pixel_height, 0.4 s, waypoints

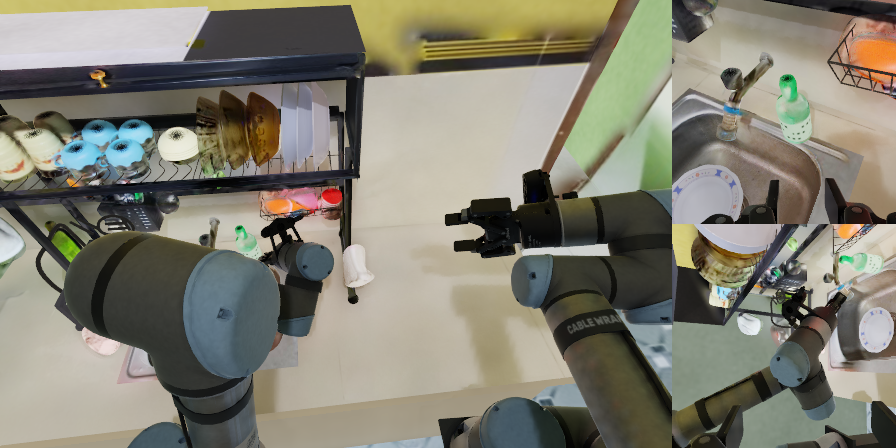R 194 495 423, -91 37 20, 39 92 7, 87. L -197 789 614, -46 66 59, 82 7 57, 34. Camera 1261, -2 74 67, 100 3 0

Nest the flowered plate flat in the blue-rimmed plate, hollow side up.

R449234766500500500501 L281252587514519499499
